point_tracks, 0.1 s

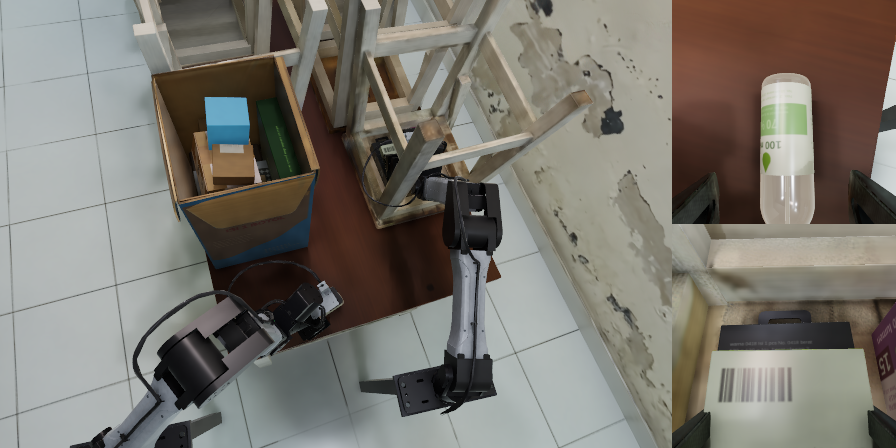R 178 -203 1189, -32 -47 82, 94 -24 23, 69. L -45 211 1007, 40 0 92, 57 79 -25, 64. Camera 1082, 11 -37 -92
0: (415.5, 170.1, 1.091)
1: (382.1, 158.4, 1.179)
2: (409.6, 152.3, 1.199)
10: (294.4, 318.4, 0.897)
11: (327.5, 322.4, 0.996)
12: (308.9, 294.3, 1.017)

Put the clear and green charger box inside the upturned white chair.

0: (415.5, 170.1, 1.091)
1: (382.9, 158.3, 1.179)
2: (408.9, 152.5, 1.199)
10: (294.7, 318.0, 0.895)
11: (328.1, 322.1, 0.995)
12: (309.2, 293.7, 1.016)
